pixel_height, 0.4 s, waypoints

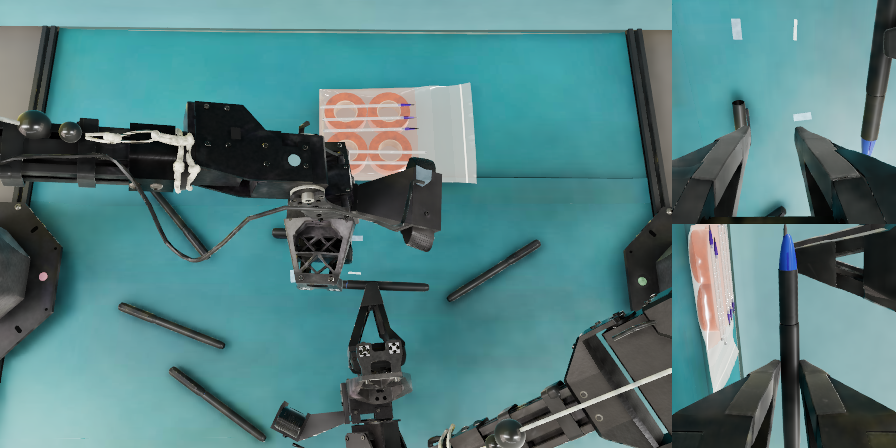R 37 697 134, -10 -1 100, -1 -100 -1, 9. L -7 686 201, 10 100 0, -6 1 -100, 24. Camera 801, 0 95 30, 100 0 0

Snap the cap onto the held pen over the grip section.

R370295104500500500491 L292225042500497511502
